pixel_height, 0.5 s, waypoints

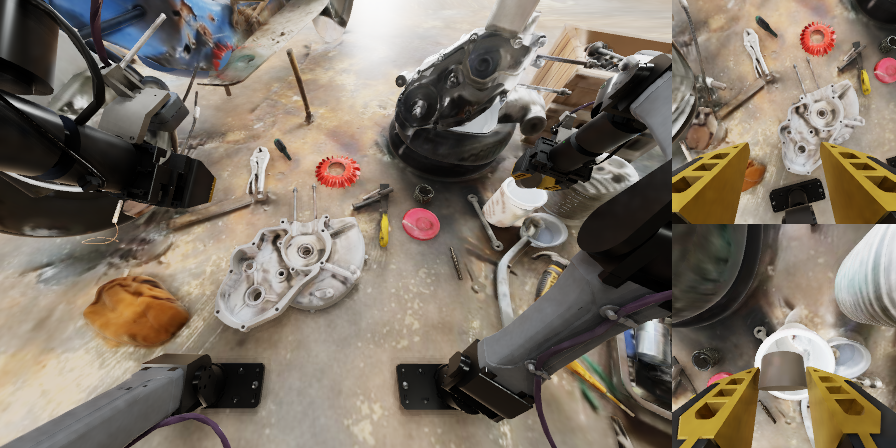R 447 391 348, 6 97 24, 87 7 -48, 42. L -224 238 210, 13 88 46, 97 -1 -26, 67. Camera 531, -1 86 51, 100 1 0

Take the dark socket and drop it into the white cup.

R532185130494505495458 L181186293499500502501
